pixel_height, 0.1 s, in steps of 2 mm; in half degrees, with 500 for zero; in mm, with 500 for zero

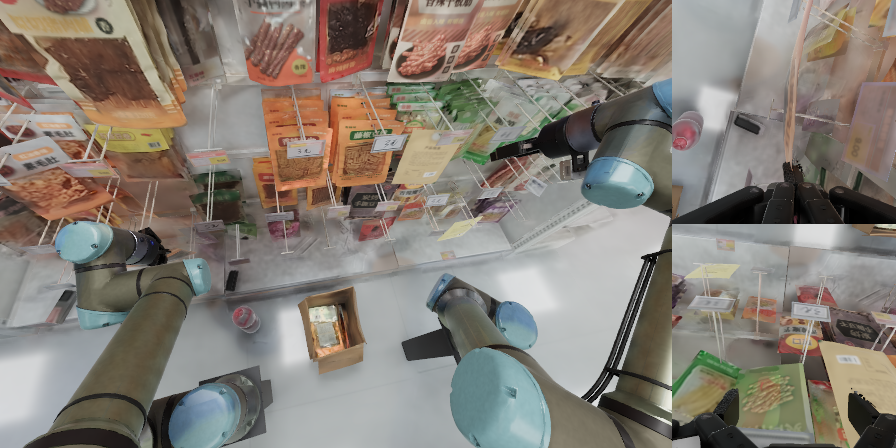R 475 459 483, -13 87 49, -96 2 -28, 87. L -429 761 310, -7 94 34, -43 -34 84, 1. Camera 1314, 8 87 49, 100 -9 0

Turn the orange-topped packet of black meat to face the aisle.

R506155427500500500501 L168250271504517507499
